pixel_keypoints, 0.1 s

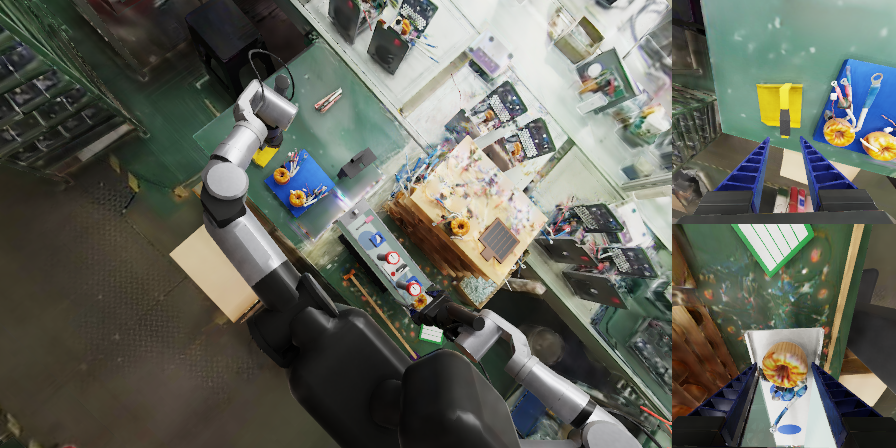R 293 273 942, -20 4 98, -79 59 -18, 80. L -251 -287 919, -29 -2 96, 76 60 24, 45. Camera 1058, 16 -10 -98

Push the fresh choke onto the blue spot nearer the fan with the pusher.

R610635453600605460576636457 L429359500436386501419364499
